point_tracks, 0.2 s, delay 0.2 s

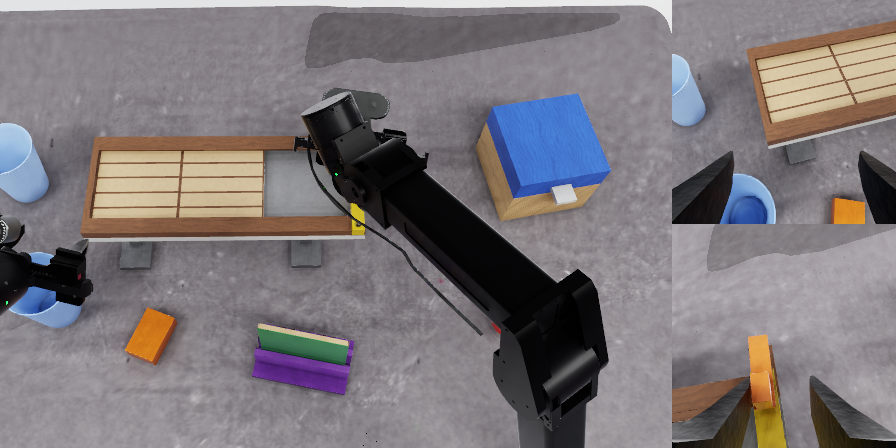R 37 -119 932, 7 -35 93, 99 15 -2, 35. L -321 20 749, 15 -39 91, 97 22 -7, 72. Camera 928, 4 -43 -90
0: (359.4, 161.3, 0.820)
1: (343.5, 135.3, 0.933)
2: (382.3, 141.1, 0.932)
10: (-18.7, 293.9, 0.640)
11: (87.9, 251.0, 0.746)
12: (10.5, 232.7, 0.752)

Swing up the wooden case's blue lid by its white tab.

0: (352.0, 156.6, 0.787)
1: (338.0, 130.1, 0.900)
2: (378.1, 136.4, 0.898)
10: (-18.6, 293.9, 0.640)
11: (87.9, 250.8, 0.746)
12: (10.4, 232.5, 0.752)
